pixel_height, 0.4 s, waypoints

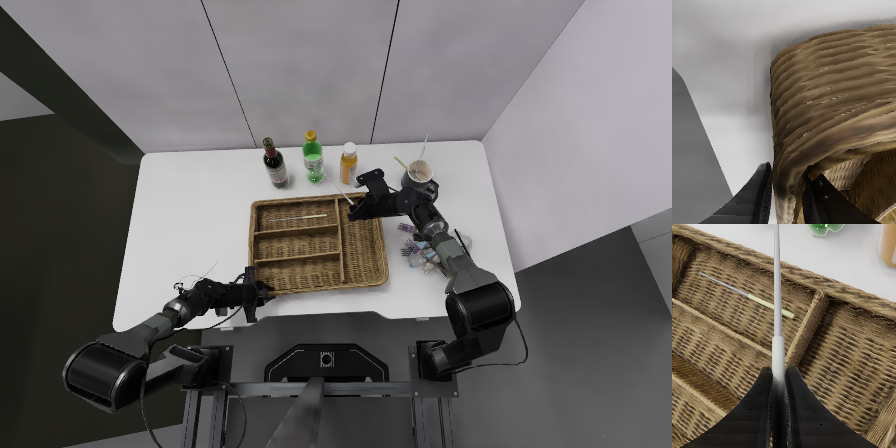R 57 835 355, -55 79 27, 77 35 54, 6. L -182 944 142, 52 84 16, -9 -13 99, 17. Camera 1012, 1 94 35, 100 -1 0

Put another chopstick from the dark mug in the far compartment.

R334207154515446483494 L269293068500500500491
